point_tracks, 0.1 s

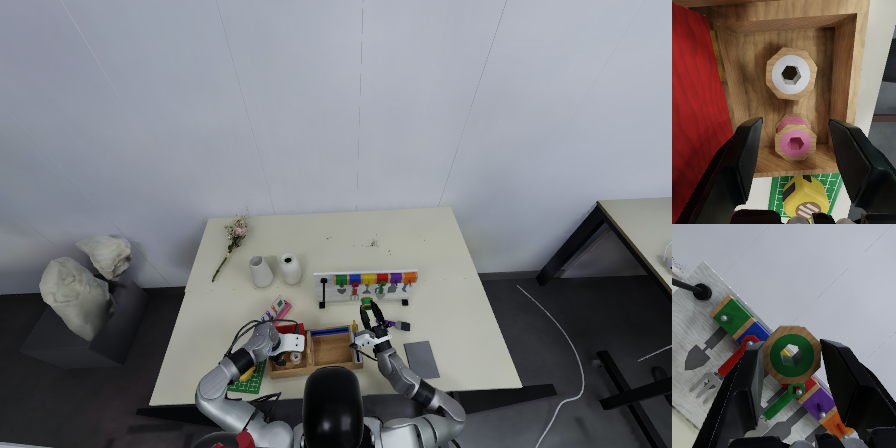R 95 251 902, -34 -86 38, 68 -50 -54, 37. L -164 426 956, 20 65 73, 2 74 -67, 49. Camera 1076, -3 -65 -76
0: (382.9, 346.3, 0.857)
1: (360.5, 309.5, 0.918)
2: (374.3, 302.9, 0.887)
10: (272.0, 342.4, 0.868)
11: (284.2, 367.2, 0.933)
12: (286.2, 345.1, 0.979)

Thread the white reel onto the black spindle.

0: (382.9, 346.3, 0.857)
1: (364.9, 307.4, 0.908)
2: (369.7, 305.1, 0.897)
10: (276.6, 341.6, 0.871)
11: (290.5, 366.2, 0.934)
12: (292.9, 343.9, 0.980)
